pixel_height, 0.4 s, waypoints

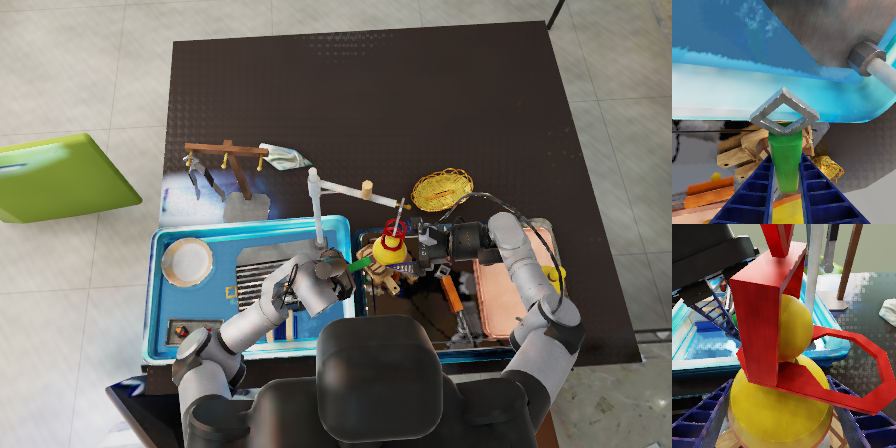R 120 1213 434, -95 31 2, 2 0 100, 84. L 19 1235 389, 26 89 37, -39 -26 89, 22. Camera 1356, -1 92 38, 100 1 0

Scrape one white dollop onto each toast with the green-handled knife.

R398248151500500500520 L330278120500500500478
